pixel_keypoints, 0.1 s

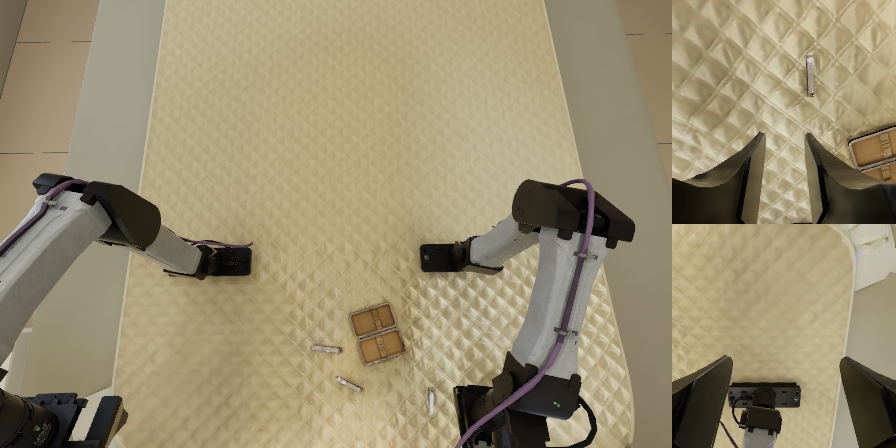R -351 281 475, -1 69 73, -100 2 -3, 87. L 253 353 653, -4 66 75, -100 -9 2, 32. Camera 852, 0 -26 -97

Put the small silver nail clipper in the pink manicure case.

L636750549603775540628779539
